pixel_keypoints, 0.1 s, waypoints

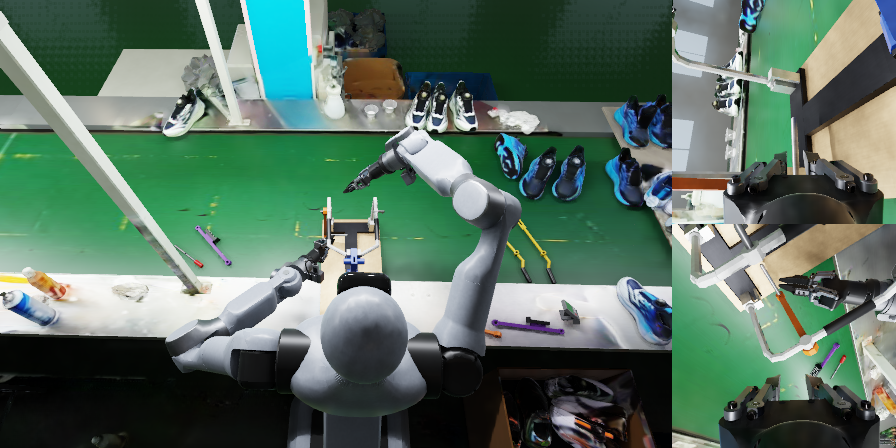R 38 -119 1293, -67 38 64, -39 56 -73, 29. L -11 56 1468, 51 -46 72, -1 84 55, 19. Camera 1330, -1 -54 -84

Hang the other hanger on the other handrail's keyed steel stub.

R536424500513442503507455497 L479546497496530499496514495
